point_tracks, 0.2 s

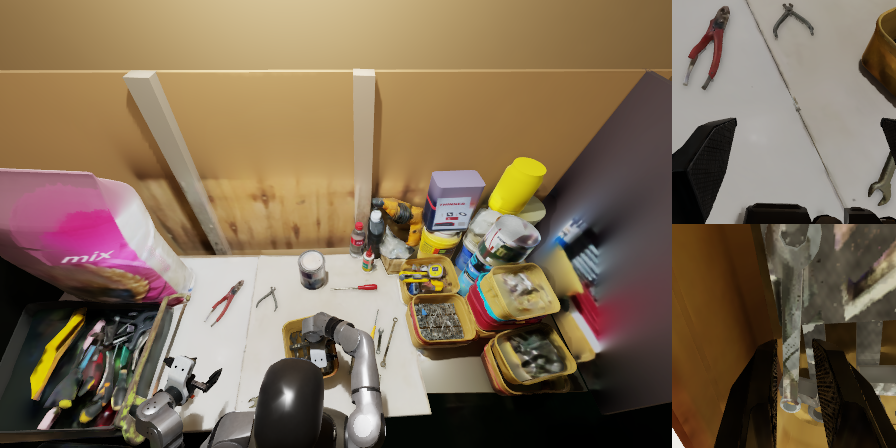R -37 428 979, 20 65 73, -98 18 10, 18. L -363 397 791, 28 -18 94, 94 24 -24, 82. Camera 1051, 2 -66 -75
0: (316.8, 334.2, 0.891)
1: (330.7, 345.9, 0.977)
2: (320.1, 347.4, 0.981)
10: (171.3, 397.1, 0.678)
11: (222.3, 371.5, 0.778)
12: (192.1, 358.4, 0.803)

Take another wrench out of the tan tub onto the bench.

0: (317.1, 334.4, 0.893)
1: (328.8, 346.1, 0.980)
2: (323.2, 346.9, 0.983)
10: (171.3, 397.2, 0.677)
11: (222.2, 371.5, 0.778)
12: (192.0, 358.4, 0.803)
